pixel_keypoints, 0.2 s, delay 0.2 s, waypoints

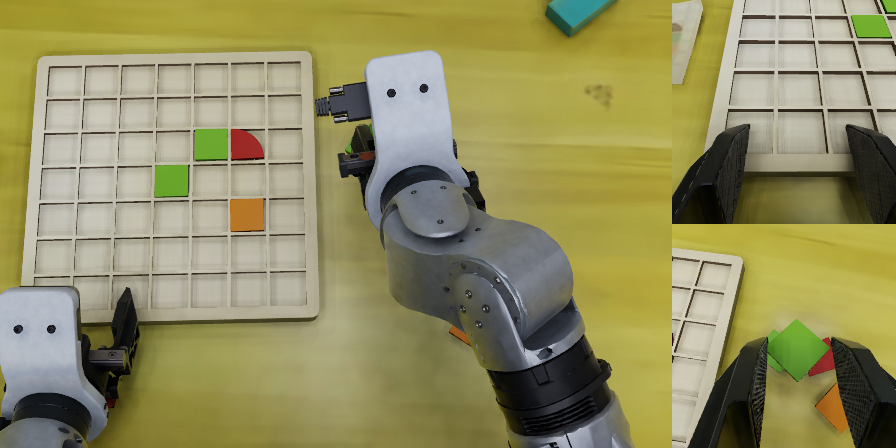R 39 -69 703, -11 -50 86, 99 -15 4, 33. L -181 53 706, 0 -63 78, 100 -1 0, 53. Camera 705, 0 -31 -95

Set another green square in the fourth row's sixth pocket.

R544472490456407491512366498 L222822511309640517211639516
